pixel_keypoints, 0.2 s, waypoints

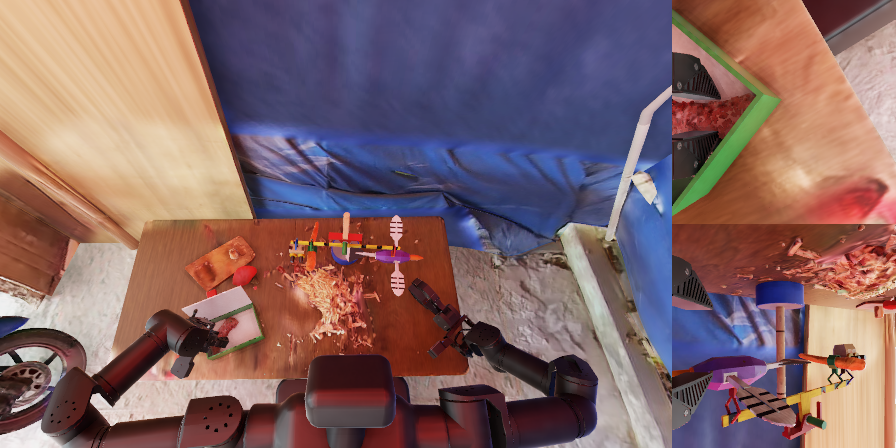R 264 206 1179, -66 -67 33, 0 -45 -89, 61. L -402 396 1202, 9 31 95, -88 -41 22, 30. Camera 1268, -1 -44 -90

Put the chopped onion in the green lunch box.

R604630500575596504580584496 L369670499377663501392676498
